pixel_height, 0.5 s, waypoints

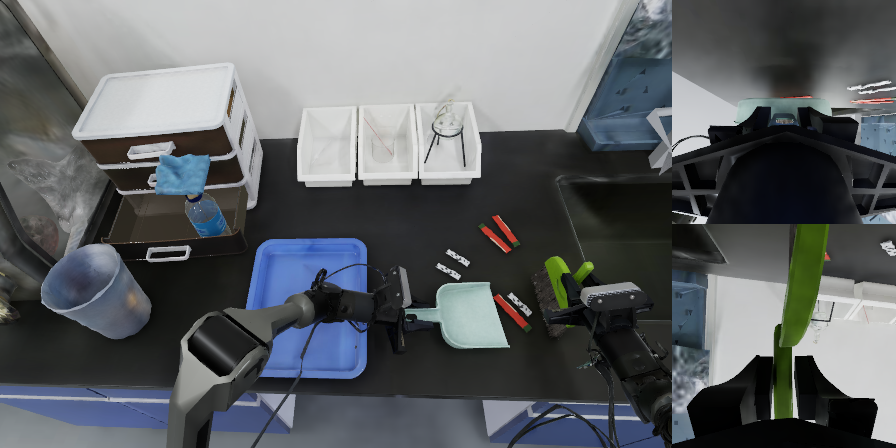R 377 690 349, -5 26 96, -99 10 -8, 16. L 110 791 333, 88 47 4, -5 1 100, 26. Camera 852, -7 81 59, 100 9 0

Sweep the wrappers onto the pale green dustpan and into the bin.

R573284145495499503494 L423319041499498508474
